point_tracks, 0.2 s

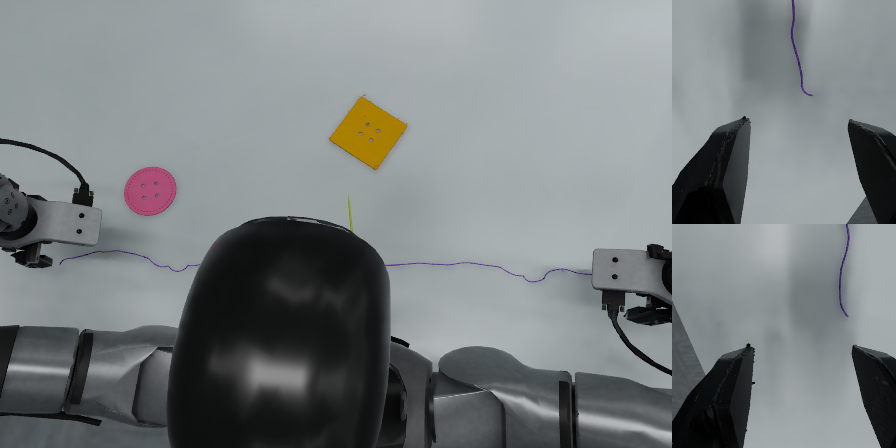R 385 90 638, 2 29 96, 18 -94 28, 54. L -390 23 668, -13 27 95, 0 96 -27, 53. Camera 728, 0 -28 -96
0: (694.4, 275.6, 0.523)
1: (631.3, 321.1, 0.628)
2: (632.1, 265.3, 0.649)
10: (5.4, 215.8, 0.554)
11: (46.1, 267.3, 0.659)
12: (54.6, 215.0, 0.678)

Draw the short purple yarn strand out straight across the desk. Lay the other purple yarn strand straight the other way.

0: (705.2, 285.1, 0.514)
1: (637.2, 329.1, 0.619)
2: (638.1, 271.0, 0.639)
10: (-7.4, 214.3, 0.546)
11: (38.0, 267.9, 0.651)
12: (46.4, 213.6, 0.671)
